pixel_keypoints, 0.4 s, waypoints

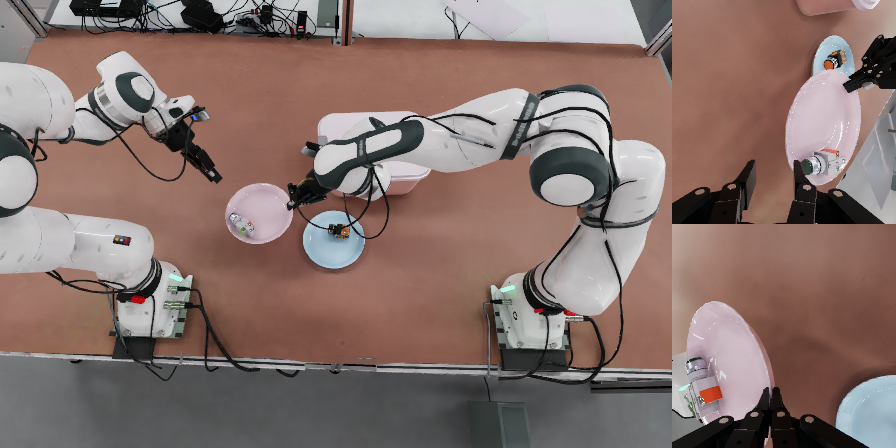R -123 -52 1085, -64 45 62, 73 9 68, 4. L -330 -127 1060, 49 68 55, 62 18 -77, 36. Camera 1118, 2 -40 -92

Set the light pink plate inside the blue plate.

R474437500447468503450470498 L349377502383430505376428499
